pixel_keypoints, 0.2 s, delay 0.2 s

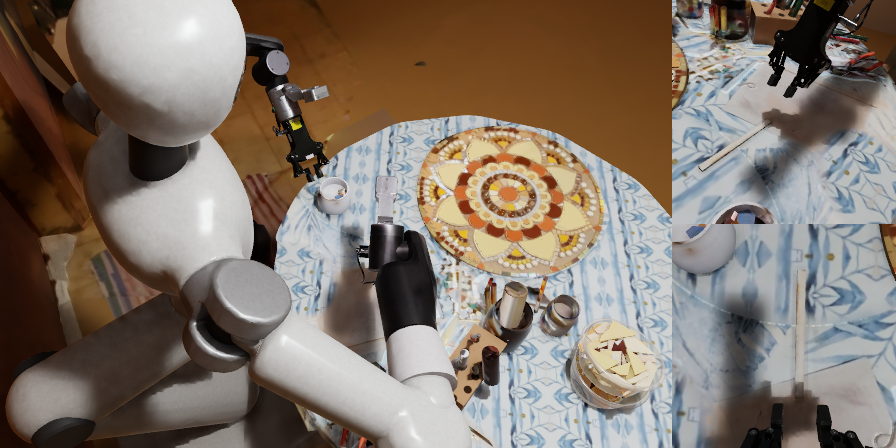R 93 62 1288, 3 7 100, 100 6 -4, 25. L -50 -113 1371, 38 92 12, -77 39 -51, 19. Camera 1208, 0 -53 -85

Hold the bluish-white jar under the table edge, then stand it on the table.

R546541499532542500556544499 L454340497466419500481409503
